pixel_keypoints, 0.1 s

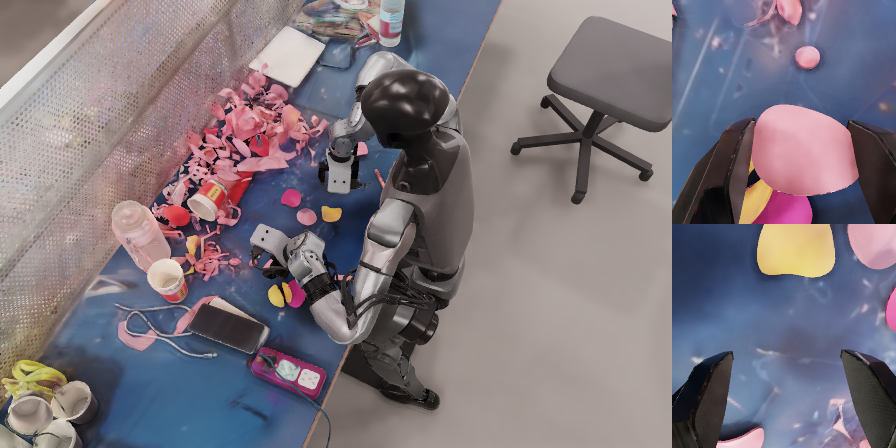R 2 -101 1362, -8 54 84, -99 -9 -4, 59. L -142 88 1250, -51 23 83, 41 -78 47, 50. Camera 1158, -1 -54 -84

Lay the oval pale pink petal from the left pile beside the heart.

R513357528528413520493403528 L467530512454521513436547520
